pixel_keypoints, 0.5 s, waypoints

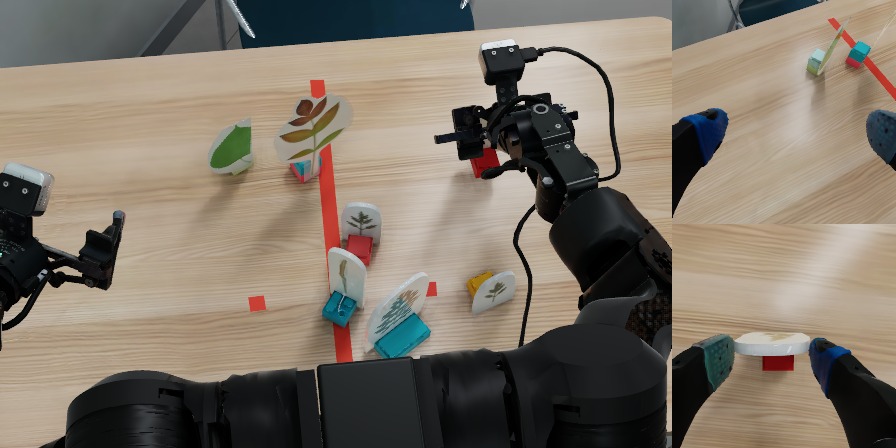R 190 -126 1181, -10 -17 98, 98 -18 6, 47. L -275 -22 1016, 32 -53 79, 93 32 -16, 92. Camera 1120, 0 -44 -90

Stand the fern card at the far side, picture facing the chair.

R667352517636344517653342514 L178565500290495500197445500
